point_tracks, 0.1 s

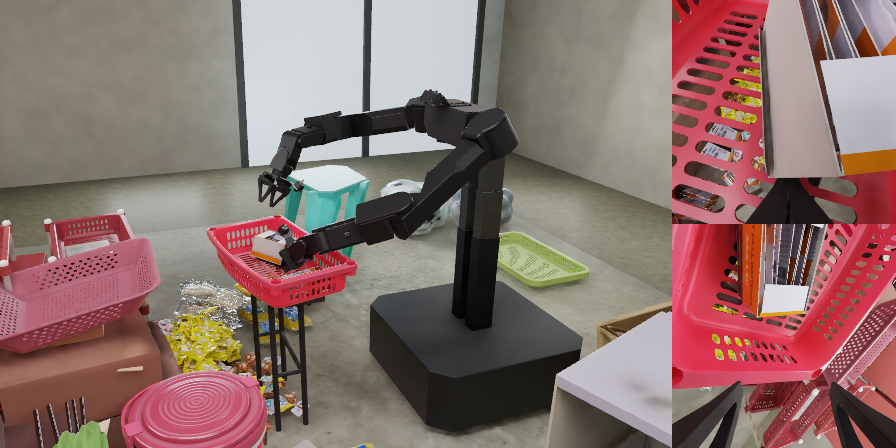R -233 -77 2039, -41 91 -3, -41 -21 -89, 69. L -168 136 1936, -53 45 72, 70 -25 67, 0. Camera 797, 0 -94 -34
0: (281.8, 169.2, 2.042)
1: (273.6, 204.5, 2.079)
2: (260.3, 198.1, 2.000)
10: (302.0, 250.7, 1.850)
11: (286.1, 265.3, 1.943)
12: (281.4, 267.2, 1.929)

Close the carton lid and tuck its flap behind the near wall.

0: (281.8, 169.2, 2.042)
1: (273.7, 204.6, 2.079)
2: (260.2, 198.1, 1.999)
10: (301.5, 250.0, 1.849)
11: (285.4, 264.7, 1.941)
12: (280.7, 266.6, 1.928)
